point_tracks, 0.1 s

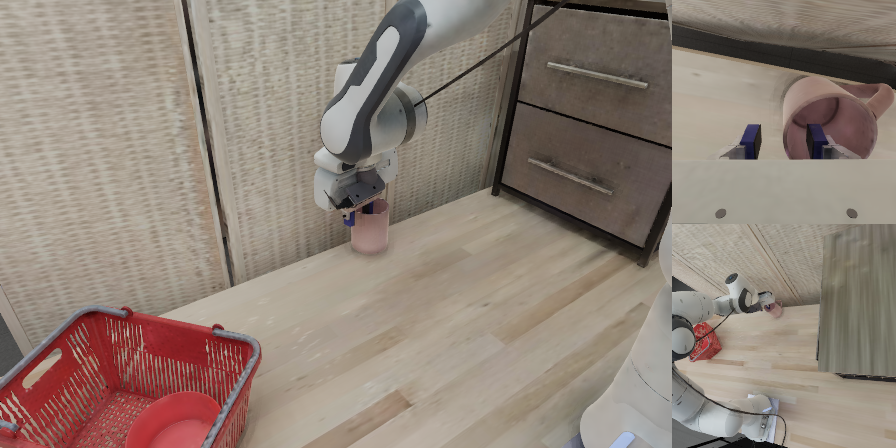R 45 -18 916, 2 85 53, 72 -38 58, 42. Camera 566, -2 -85 -53
0: (359.0, 160.0, 0.853)
1: (347.8, 220.7, 0.898)
2: (368.9, 209.5, 0.934)

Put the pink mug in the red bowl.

0: (359.4, 160.3, 0.854)
1: (355.4, 216.9, 0.912)
2: (362.2, 213.2, 0.923)
